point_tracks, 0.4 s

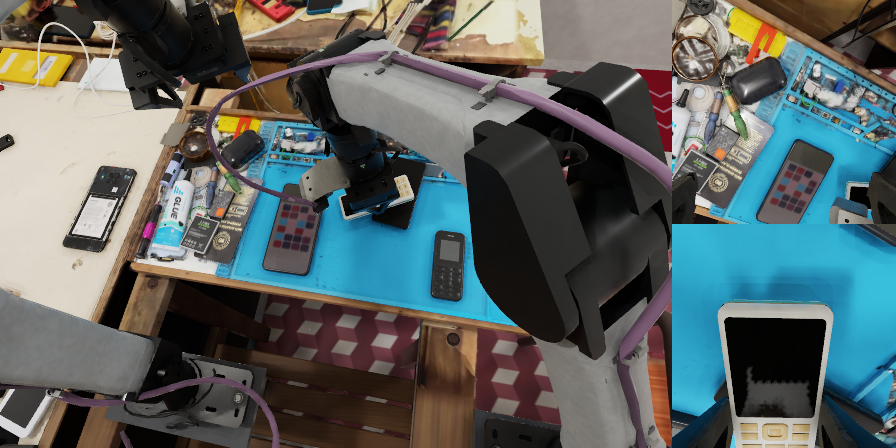R 59 -45 566, 26 39 88, -23 -86 45, 43. L -162 -175 465, 12 13 98, 94 -33 -7, 89. Camera 560, -8 -39 -92
0: (358.3, 151.6, 0.460)
1: (379.8, 212.6, 0.552)
2: (368.7, 178.9, 0.581)
10: (151.0, 24.6, 0.347)
11: (248.5, 71.8, 0.461)
12: (170.6, 102.0, 0.469)

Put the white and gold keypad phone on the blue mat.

0: (411.5, 127.6, 0.404)
1: (411.7, 193.9, 0.506)
2: (413.0, 162.0, 0.523)
10: (150.9, 24.6, 0.347)
11: (248.8, 71.6, 0.461)
12: (170.3, 102.0, 0.469)
